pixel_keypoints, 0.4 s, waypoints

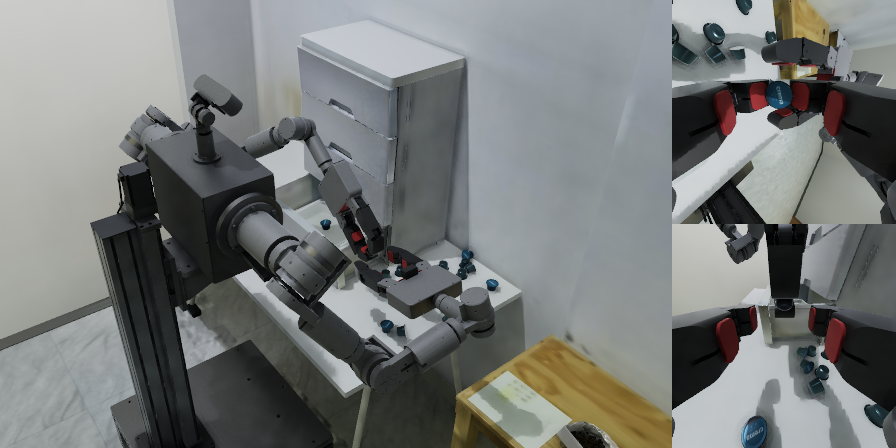R 116 109 1872, -51 -30 81, 85 -34 41, 98. L 117 93 1866, 47 86 -21, 23 -35 -91, 3. Camera 1316, 0 -83 -56

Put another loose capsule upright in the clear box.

R578581489540585499570540487 L507460514526513522525514517
